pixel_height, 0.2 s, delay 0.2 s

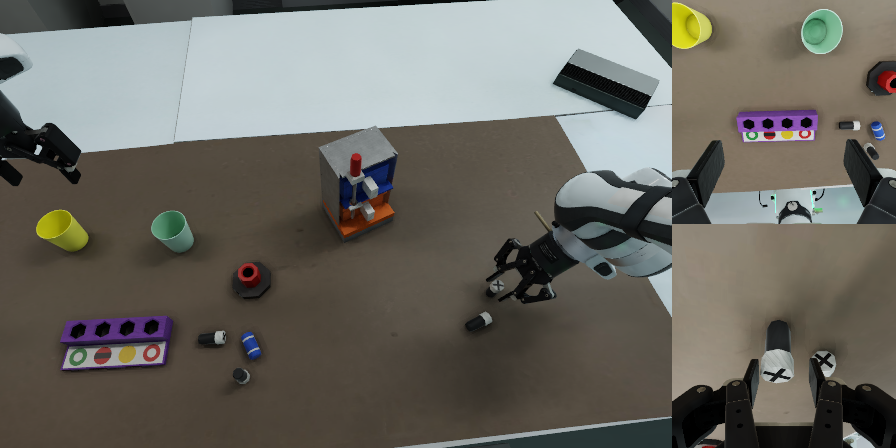R 343 760 292, -50 85 -18, 34 0 -94, 45. L -451 466 356, 1 100 -3, 100 -1 2, 88. Camera 810, 0 86 51, 100 0 0

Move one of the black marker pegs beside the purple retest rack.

R497286049499499500460
